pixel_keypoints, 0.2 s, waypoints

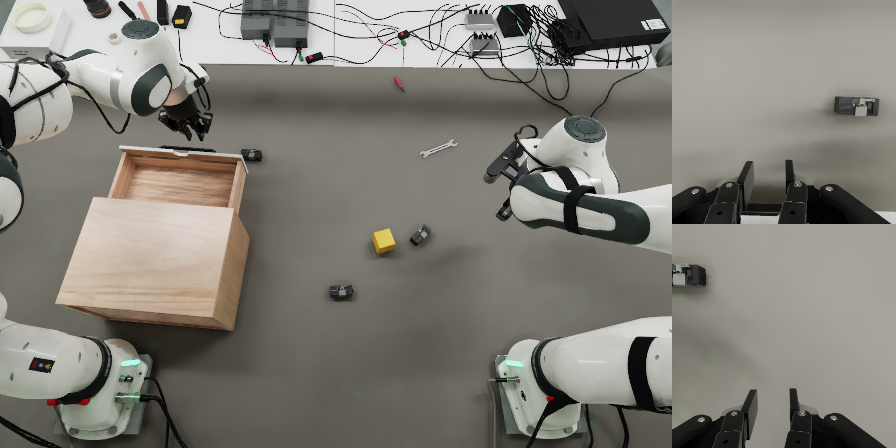R 433 -31 1020, -1 39 92, 70 -66 28, 31. L -386 -241 1090, -3 39 92, 100 6 0, 30. Camera 1074, 1 -39 -92

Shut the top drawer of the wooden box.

R688450500661494499674472501 L347325508372369506352367508
